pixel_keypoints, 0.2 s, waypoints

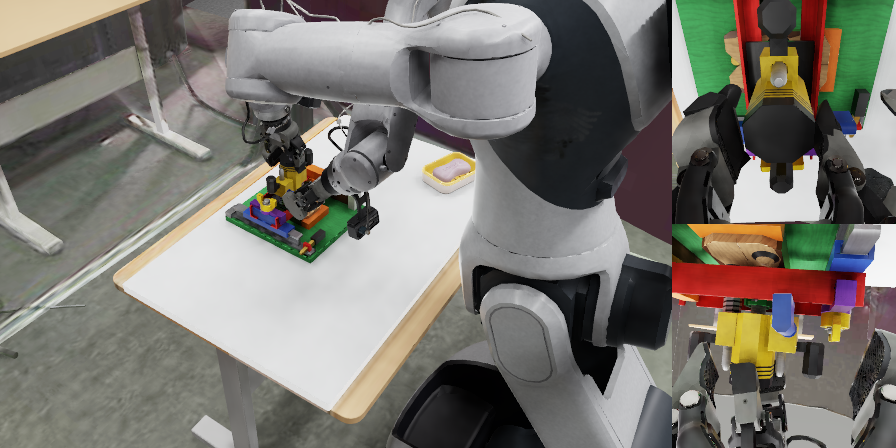R -60 -57 1265, -50 21 84, -65 56 -52, 96. L -95 -127 1306, 15 61 78, 82 37 -45, 45. Camera 883, 0 -77 -64

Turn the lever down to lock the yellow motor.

R496435511479444501455472519 L442347499458412508451407492
